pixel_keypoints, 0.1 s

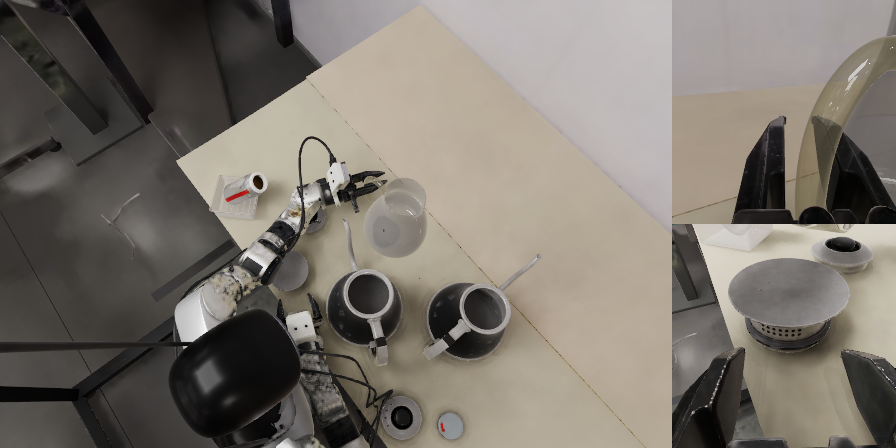R -86 164 968, -26 -74 62, 96 -25 10, 55. L 97 -97 987, 96 -28 -4, 25 91 -34, 13. Camera 996, 0 -35 -94

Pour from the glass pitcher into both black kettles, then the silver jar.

R472694500443622500475610500 L492456500546439502544427498
